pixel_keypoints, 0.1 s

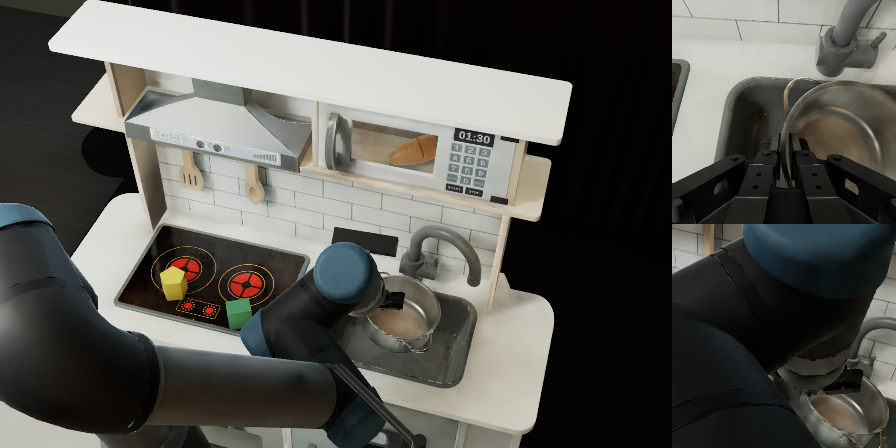R 46 118 1410, 12 21 97, 98 16 -16, 7. Camera 1140, 0 -70 -71

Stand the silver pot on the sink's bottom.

R522626524523637521535641522
